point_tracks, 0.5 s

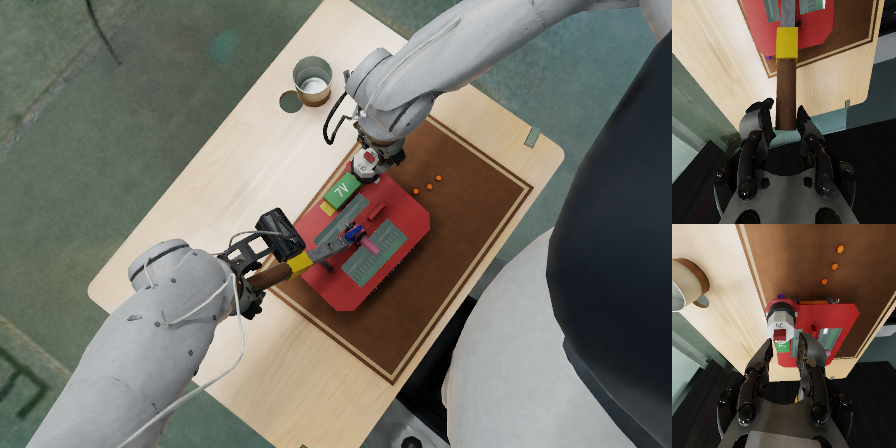R 70 -123 985, 0 18 98, 72 68 -13, 33. L -127 92 856, 17 7 98, 59 79 -16, 28. Camera 1109, 0 -17 -98
0: (382.4, 128.7, 0.867)
1: (365.5, 142.5, 0.988)
2: (388.0, 163.0, 0.982)
10: (222.0, 288.8, 0.738)
11: (260.5, 298.3, 0.852)
12: (242.5, 272.5, 0.860)

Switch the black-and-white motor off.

0: (390.1, 125.9, 0.865)
1: (371.8, 139.7, 0.986)
2: (394.7, 160.7, 0.980)
10: (233.3, 285.0, 0.739)
11: (269.9, 293.3, 0.853)
12: (254.2, 270.9, 0.860)
